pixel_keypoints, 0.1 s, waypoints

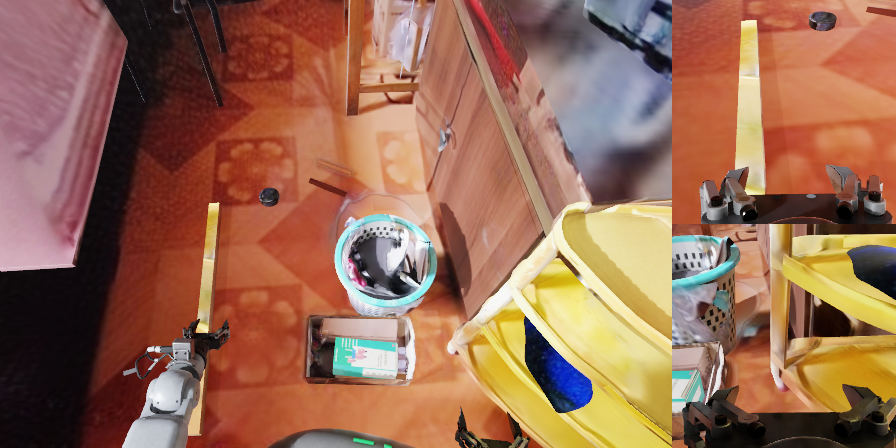R 315 398 931, 7 -43 90, 100 9 -4, 97. L -334 263 1187, 0 -30 95, 100 1 1, 73. Camera 1246, 0 -50 -86

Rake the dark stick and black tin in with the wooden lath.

L361680509389643509358644508
